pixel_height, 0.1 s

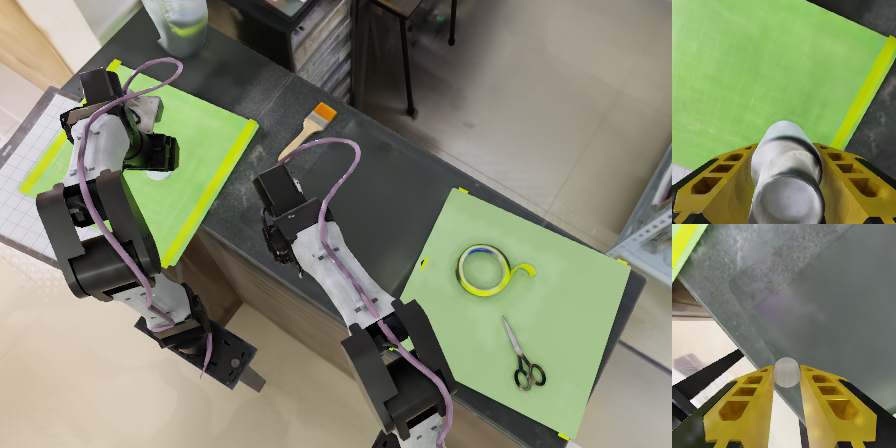R -71 935 329, -11 96 26, 94 2 33, 23. L -336 921 486, 2 96 29, 100 -1 -3, 51. Camera 1009, 0 93 36, 100 0 0

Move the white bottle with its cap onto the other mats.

R283240064496494496497 L140144096504489500496
